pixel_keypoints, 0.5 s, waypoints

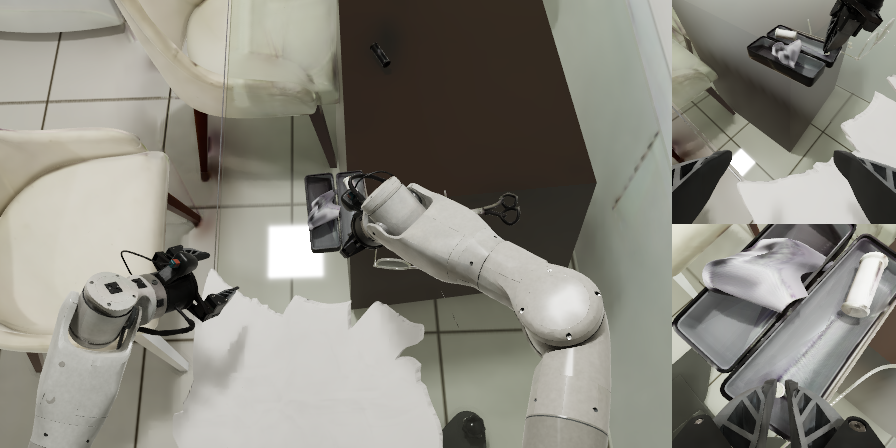R 48 27 1244, -23 17 96, 69 -66 28, 10. L -217 92 1129, 55 -15 83, 66 68 -32, 82. Camera 1181, -2 -40 -92

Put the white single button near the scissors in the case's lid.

R541505496517531494532509498 L332598500399605500366546500
